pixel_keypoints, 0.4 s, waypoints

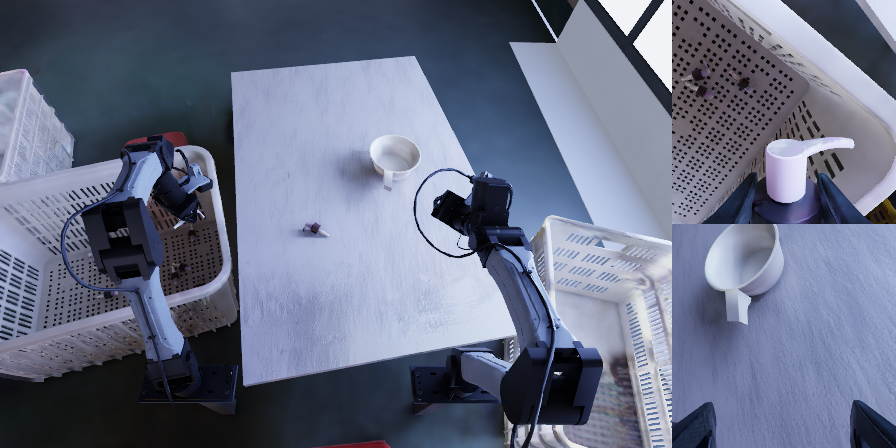R 270 -40 879, -11 -30 95, 86 45 24, 65. L -401 -21 1002, 7 52 85, 82 46 -34, 29. Camera 1344, 2 -55 -83

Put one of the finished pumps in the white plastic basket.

R635497500597462499627488501 L290469494319504506303507485
